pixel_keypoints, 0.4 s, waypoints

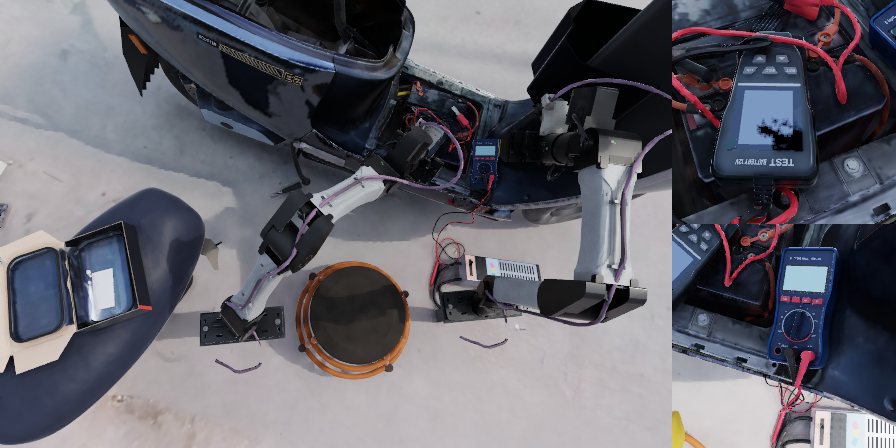R 423 -168 826, -4 -20 98, 100 1 5, 84. L 220 -191 974, 51 -39 77, 76 63 -18, 90. Camera 953, 6 -33 -94

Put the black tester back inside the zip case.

R723388500665387500713388500 L570407515601408516570374514
